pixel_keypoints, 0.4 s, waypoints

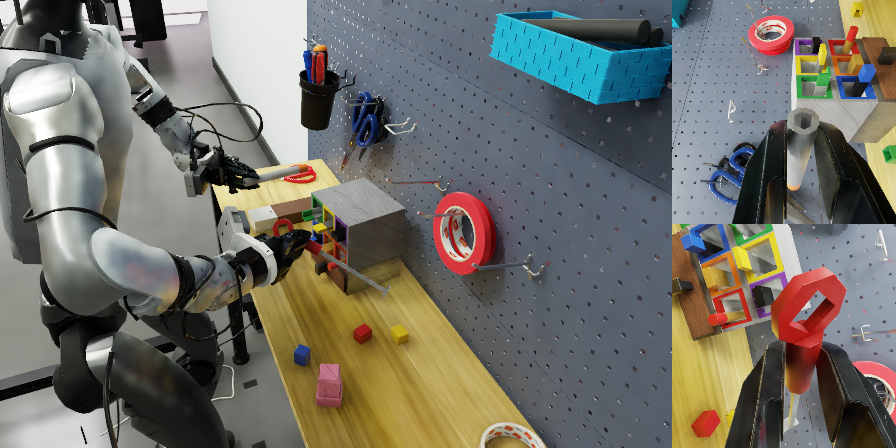R -48 24 775, 59 -30 75, 39 -71 -59, 17. L -149 -79 955, 83 31 -47, -1 85 53, 15. Camera 605, 0 -84 -55

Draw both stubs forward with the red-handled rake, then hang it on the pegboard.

R411557528478522496482513504 L372411500419443496418429504
